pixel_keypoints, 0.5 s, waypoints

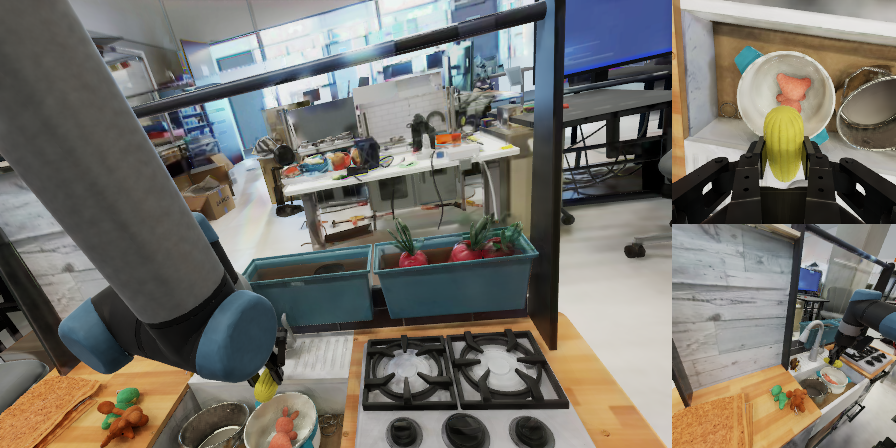R -118 255 549, 29 85 44, -96 26 12, 30. Camera 625, -21 -90 -38

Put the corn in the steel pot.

R341672543374748536362756514
